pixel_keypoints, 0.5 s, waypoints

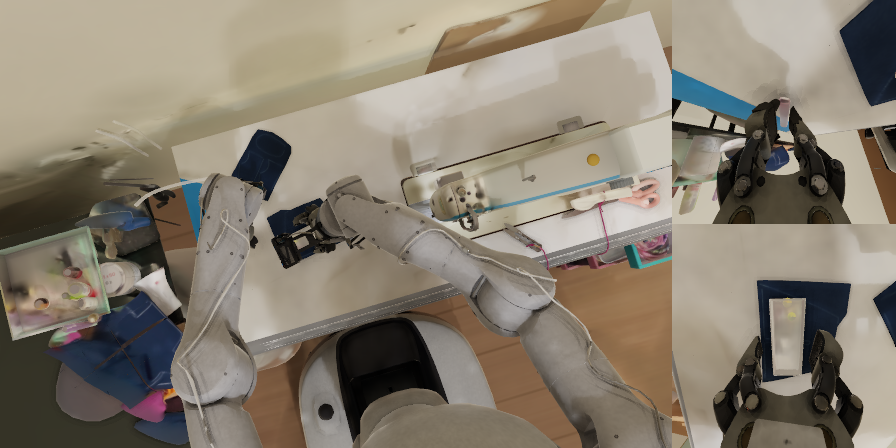R -60 27 1106, -38 25 89, -45 -89 6, 70. L -224 51 1112, -13 39 91, 93 36 -2, 11. Camera 1132, 0 -7 -100

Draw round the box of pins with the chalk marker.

R491500505479534505468502503 L402503505414541503394528504
